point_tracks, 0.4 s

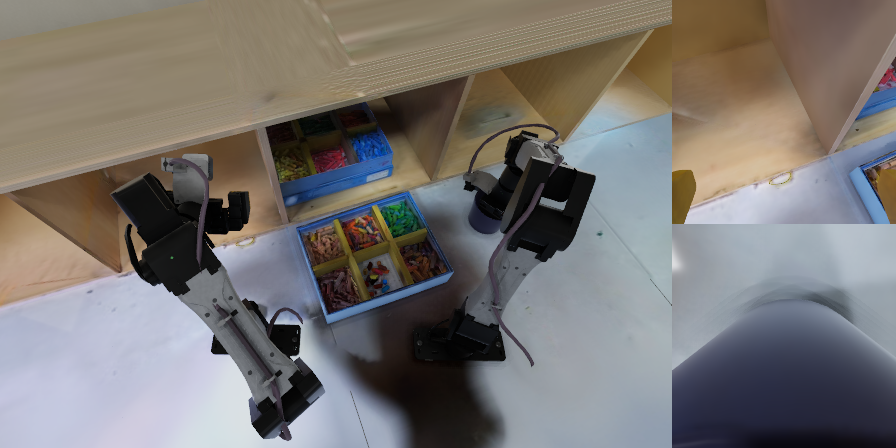R 408 -28 961, 0 51 86, 71 -61 36, 18. L -231 -51 670, 1 -45 89, 100 1 0, 94. Camera 872, -2 -50 -87
0: (508.8, 186.4, 0.857)
1: (486.1, 217.7, 0.954)
2: (494.1, 209.1, 0.968)
10: (186.7, 226.3, 0.563)
11: (241.7, 196.8, 0.670)
12: (180.1, 196.0, 0.670)

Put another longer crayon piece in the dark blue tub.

0: (508.4, 186.4, 0.858)
1: (485.4, 218.3, 0.954)
2: (494.4, 208.6, 0.969)
10: (186.7, 226.2, 0.563)
11: (241.7, 196.7, 0.670)
12: (180.0, 195.8, 0.670)
